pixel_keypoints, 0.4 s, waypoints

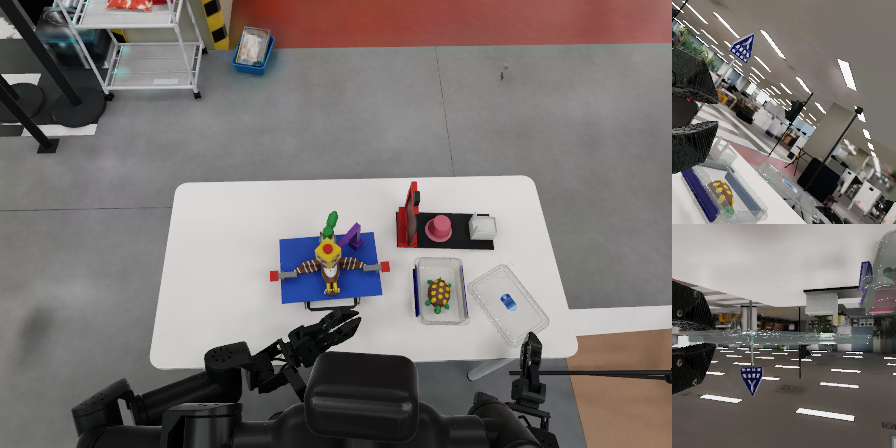R 512 294 1179, 25 -87 42, 1 -43 -90, 11. L 47 223 1088, 86 -48 16, 34 79 51, 18. Camera 1280, 1 -45 -89

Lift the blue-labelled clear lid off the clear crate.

R684762523702704510706703518 L476676500522643499517631502
